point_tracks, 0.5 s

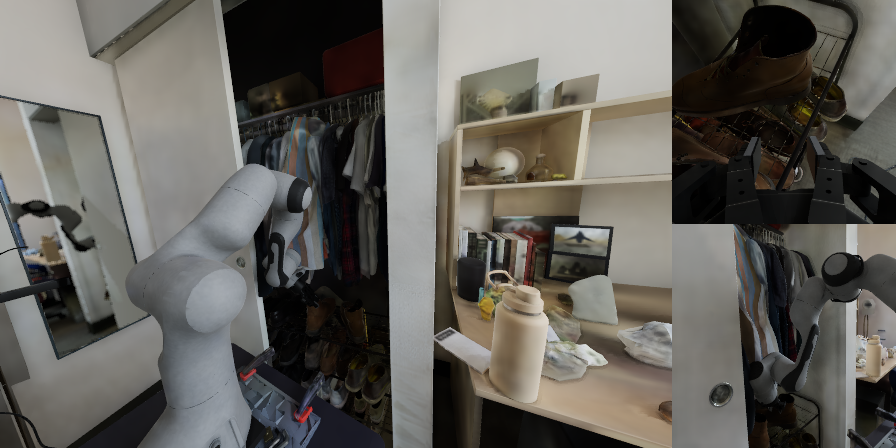R -100 386 976, 67 72 20, 6 22 -97, 39. Camera 494, -7 -98 -17
0: (298.6, 286.0, 0.951)
1: (315.9, 298.4, 1.005)
2: (315.5, 305.6, 0.947)

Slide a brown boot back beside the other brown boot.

0: (319.0, 294.7, 0.862)
1: (334.7, 301.8, 0.945)
2: (341.5, 309.0, 0.885)
